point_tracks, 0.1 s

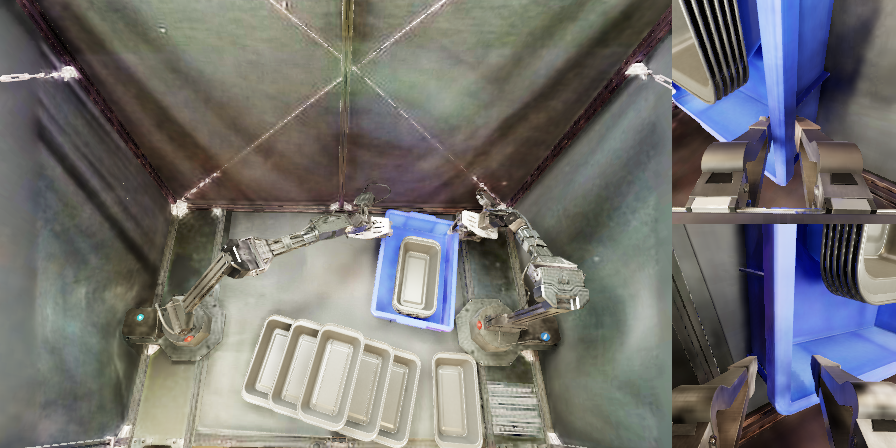R 401 33 1275, -49 24 84, -85 -36 -39, 42. L 166 33 1281, 63 13 77, -78 11 62, 16. Camera 1239, 1 -44 -90
0: (484.7, 225.4, 1.174)
1: (462.2, 237.0, 1.287)
2: (448.8, 230.6, 1.263)
10: (365.0, 229.8, 1.189)
11: (380.8, 234.4, 1.292)
12: (389.9, 233.4, 1.270)

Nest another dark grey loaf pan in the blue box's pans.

0: (491.1, 223.0, 1.153)
1: (467.8, 235.0, 1.266)
2: (454.2, 228.5, 1.242)
10: (364.1, 229.7, 1.190)
11: (381.9, 234.1, 1.289)
12: (387.0, 233.5, 1.276)
